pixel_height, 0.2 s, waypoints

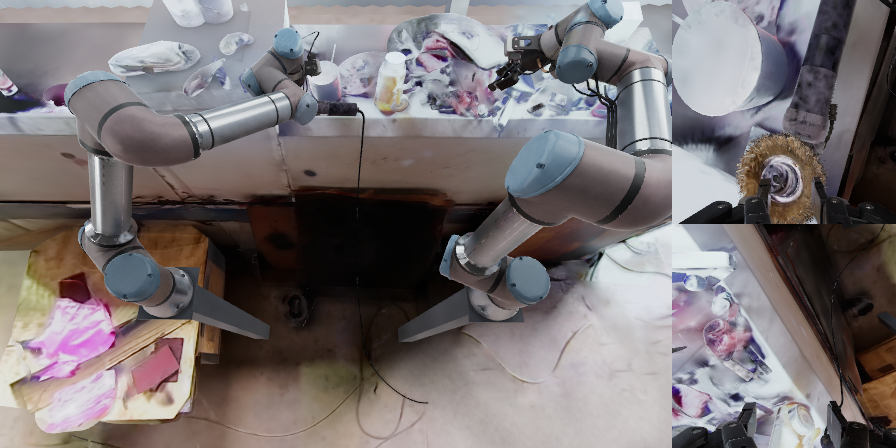R 477 804 786, -37 90 24, -52 1 -85, 59. L -142 962 874, -7 95 30, 23 31 -92, 36. Camera 1087, 0 93 37, 100 0 0

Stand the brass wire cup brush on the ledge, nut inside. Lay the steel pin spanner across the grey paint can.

R470072213499450499488 L293102121540520505493
